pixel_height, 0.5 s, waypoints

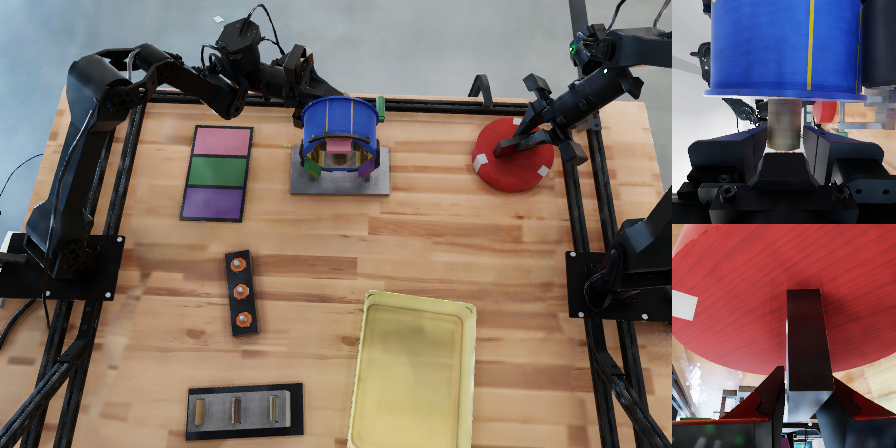R 330 796 475, -61 77 -18, 28 -1 -96, 14. L -6 733 522, 93 -1 -35, 1 100 1, 30. Camera 863, -1 93 37, 100 1 0

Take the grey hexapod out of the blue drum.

R519143067499500500526 L337102129500500500470
